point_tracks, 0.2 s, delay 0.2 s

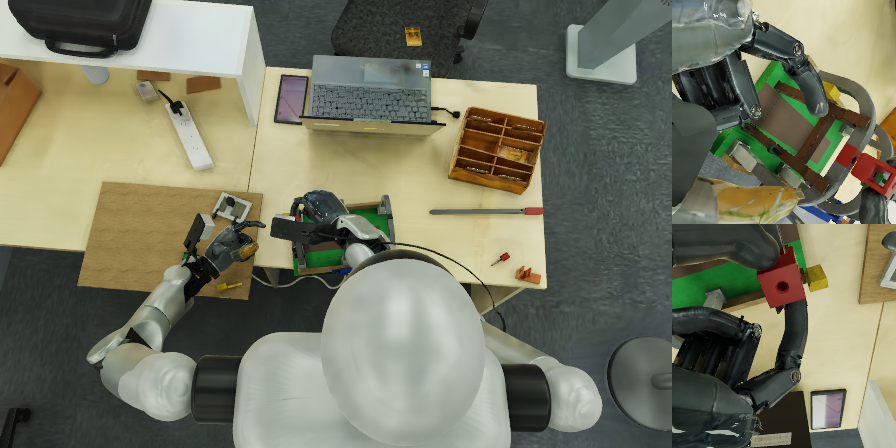R -93 -4 1204, -61 30 74, -29 -95 15, 21, tips 28 112 124, 18 140 134, 2 107 74, -19 110 78, -39 109 74. L -180 30 1219, 97 2 -25, -20 65 -73, 52, tips 55 -103 120, 62 -161 129, 28 -105 67, 7 -114 72, -12 -119 68. Camera 1323, 0 -33 -94
0: (326.4, 205.2, 1.116)
1: (297.9, 230.6, 1.201)
2: (293.0, 213.7, 1.207)
3: (0.028, 0.112, 0.124)
4: (0.018, 0.140, 0.134)
5: (0.002, 0.107, 0.074)
6: (-0.019, 0.110, 0.078)
7: (-0.039, 0.109, 0.074)
10: (211.4, 235.8, 1.249)
11: (253.5, 247.7, 1.193)
12: (263.1, 227.0, 1.246)
13: (0.055, -0.103, 0.120)
14: (0.062, -0.161, 0.129)
15: (0.028, -0.105, 0.067)
16: (0.007, -0.114, 0.072)
17: (-0.012, -0.119, 0.068)

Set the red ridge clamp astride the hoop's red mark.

0: (328.0, 204.8, 1.119)
1: (298.0, 225.7, 1.206)
2: (295.5, 217.5, 1.209)
4: (0.018, 0.139, 0.134)
10: (211.7, 236.1, 1.250)
11: (253.4, 248.9, 1.191)
12: (263.8, 226.6, 1.249)
